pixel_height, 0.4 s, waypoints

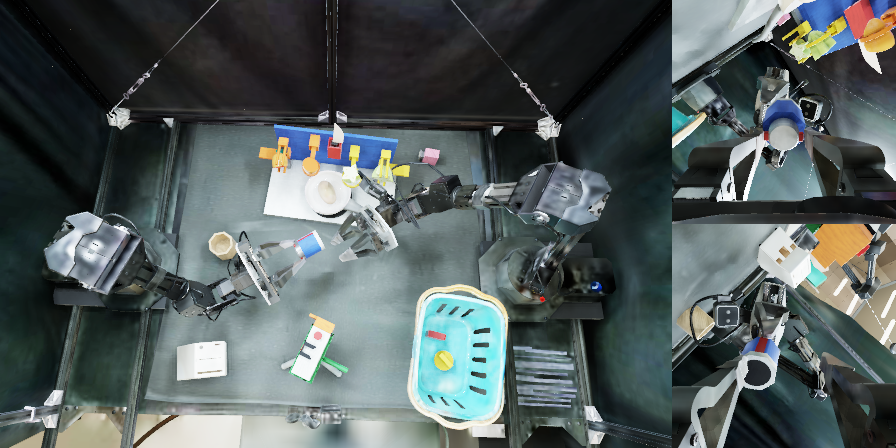R 13 882 223, -89 8 -46, 27 -72 -65, 61. L -81 891 216, 87 -6 49, -44 -54 72, 37. Camera 1043, 1 95 30, 100 -1 0

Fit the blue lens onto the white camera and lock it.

R337251155485509497501 L296267144508512504463
